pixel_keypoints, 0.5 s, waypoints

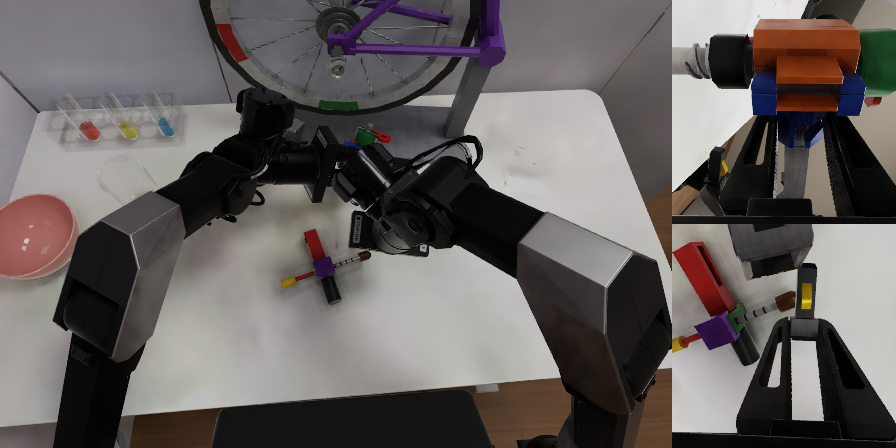R 66 25 638, -10 16 98, 99 13 8, 15. L 41 -91 658, 90 -5 43, 26 -74 -62, 30. Camera 696, 0 -42 -91

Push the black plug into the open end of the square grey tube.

R622481371562510380574510388 L469417506543413512539428486
